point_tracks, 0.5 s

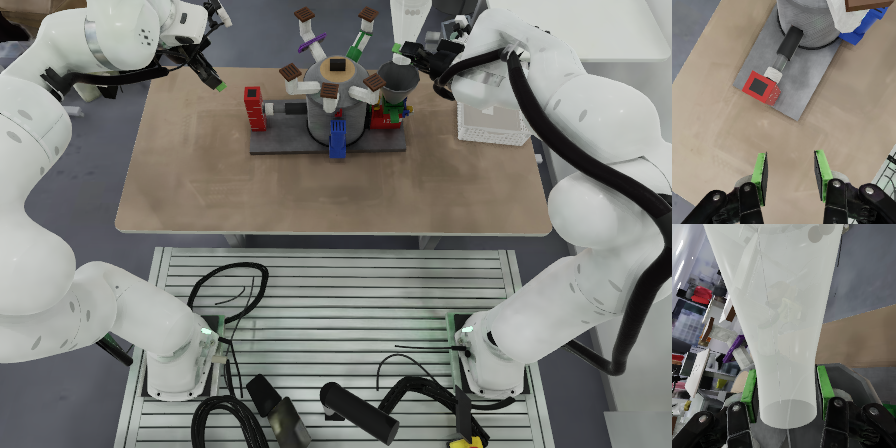R 168 -436 1041, -67 -48 56, 59 11 80, 46. L -276 -332 931, 27 19 94, 56 77 -31, 41. Camera 1009, 2 -42 -91
0: (440.0, 65.8, 0.973)
1: (395.6, 47.4, 1.014)
2: (407.4, 59.1, 1.067)
10: (182.5, 47.3, 0.817)
11: (221.4, 87.8, 0.921)
12: (209.1, 70.2, 0.940)

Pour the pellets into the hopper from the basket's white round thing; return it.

0: (434.6, 74.5, 0.976)
1: (396.4, 57.8, 1.035)
2: (402.9, 58.9, 1.052)
10: (182.5, 47.2, 0.817)
11: (221.4, 87.8, 0.921)
12: (209.1, 70.3, 0.940)
